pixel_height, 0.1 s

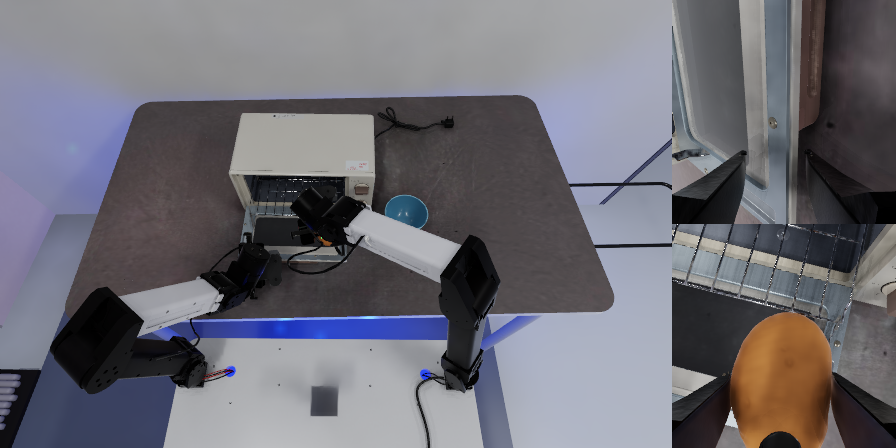R -29 790 450, -8 86 50, 98 -2 20, 58. L -213 877 417, 1 69 73, -2 73 -69, 38. Camera 917, -1 86 50, 100 1 0

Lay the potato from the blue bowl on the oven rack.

R318225134503504501460 L257255040500500500501
